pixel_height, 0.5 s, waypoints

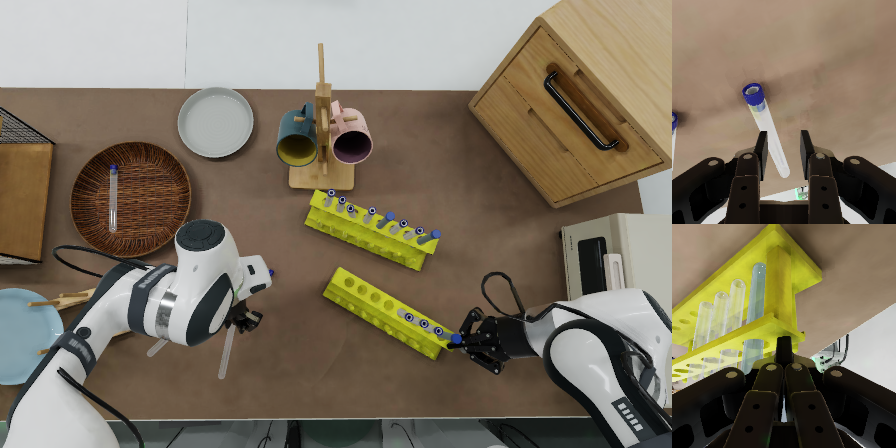R 261 793 -120, -62 75 -23, 34 -1 -94, 0. L -200 856 -87, -4 88 -47, 93 -13 -33, 31. Camera 897, 2 99 16, 100 -2 0

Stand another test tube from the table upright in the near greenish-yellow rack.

R453347092502499500499 L228325046492482517499
